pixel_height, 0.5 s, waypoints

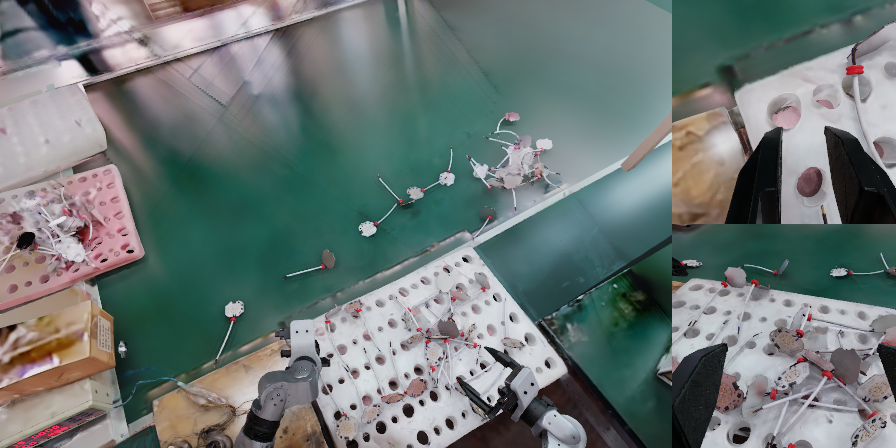R 274 775 160, -63 26 73, 75 0 66, 82. L -62 865 232, -1 77 64, 100 -4 6, 22. Camera 953, 0 84 54, 100 0 0

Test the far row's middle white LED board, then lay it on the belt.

R475366178 L324337083496487502501
